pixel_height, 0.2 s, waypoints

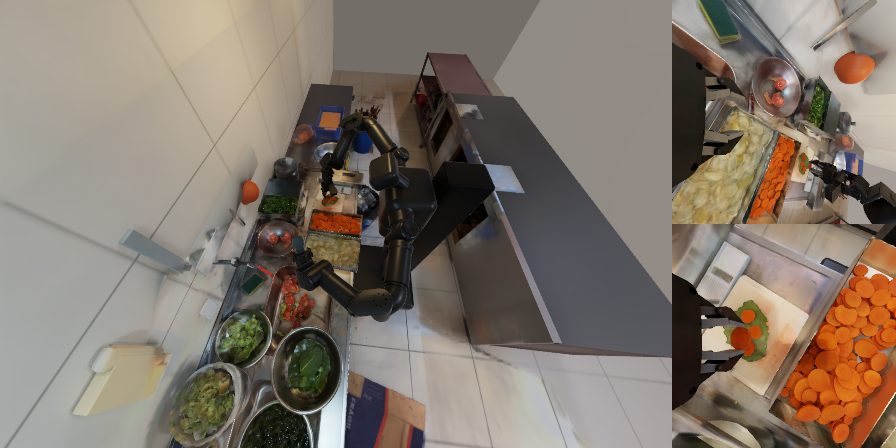R -42 1106 942, 0 100 -3, -92 -1 -39, 37. L -165 954 428, -23 71 67, 94 0 33, 49. Camera 1185, 1 85 53, 100 -1 0

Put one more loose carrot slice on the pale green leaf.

R328194051499507500492 L302252231500500500501
